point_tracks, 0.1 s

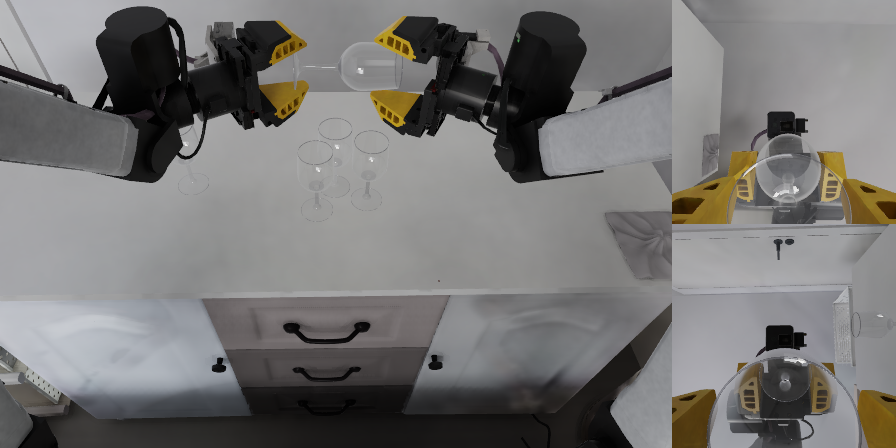R 58 -191 581, -89 -37 28, -2 65 76, 70. L -48 -193 579, 86 -38 34, 2 -65 -76, 53. Camera 602, 1 -63 -78
0: (478.1, 96.7, 0.546)
1: (387.1, 33.3, 0.546)
2: (379.8, 99.6, 0.615)
10: (203.2, 94.2, 0.538)
11: (295.4, 38.2, 0.552)
12: (298.0, 91.7, 0.607)

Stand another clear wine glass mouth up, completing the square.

0: (470.2, 95.8, 0.546)
1: (379.3, 31.8, 0.546)
2: (372.5, 98.6, 0.614)
10: (203.2, 94.1, 0.538)
11: (295.5, 39.9, 0.553)
12: (297.9, 89.9, 0.605)
